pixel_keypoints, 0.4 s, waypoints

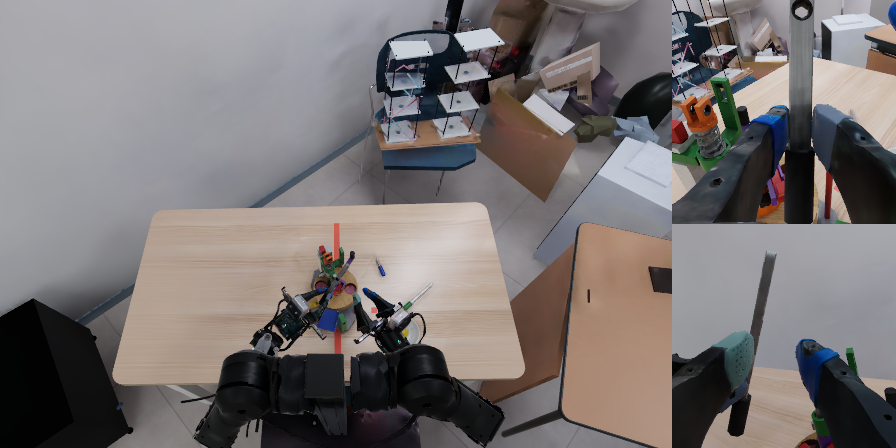R 61 173 997, -55 -83 11, 72 -41 56, 27. L -20 176 1043, 75 -58 32, 66 68 -33, 12. Camera 1224, -2 -52 -86

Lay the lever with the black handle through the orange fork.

R545667489514608489525596487 L458645498498605495493597491
